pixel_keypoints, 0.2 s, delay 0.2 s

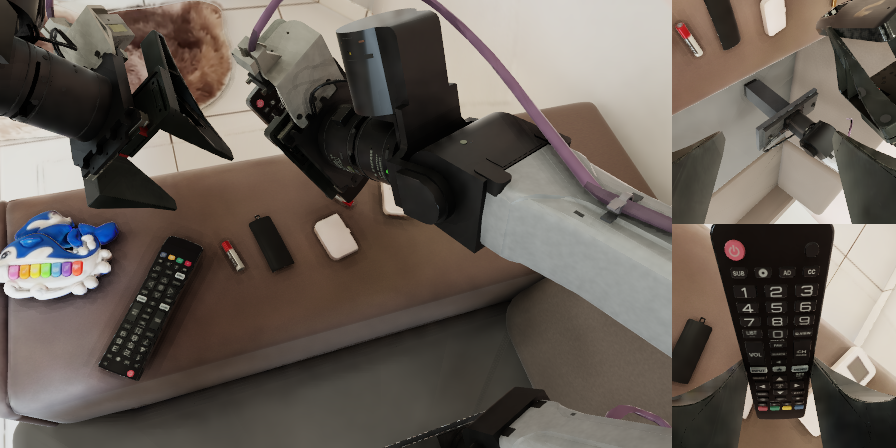R -20 -88 526, -54 -30 79, 61 -78 13, 45. L -138 -49 447, 57 18 81, 75 -53 -40, 81. Camera 578, 15 -45 -88

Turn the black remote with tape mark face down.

R582428521486408493507345471 L247285549411294493360434487
